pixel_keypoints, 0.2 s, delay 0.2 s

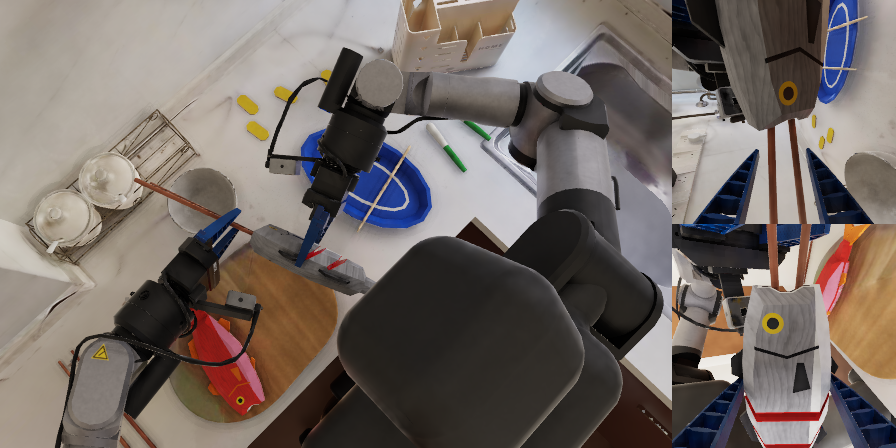R -46 49 843, -40 90 14, 12 -10 99, 77. L -164 -3 857, 54 -70 47, -14 47 87, 46. Camera 1240, 0 -21 -98

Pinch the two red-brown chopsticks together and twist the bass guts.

R502443517468548524473545477 L349583518400507506396482497
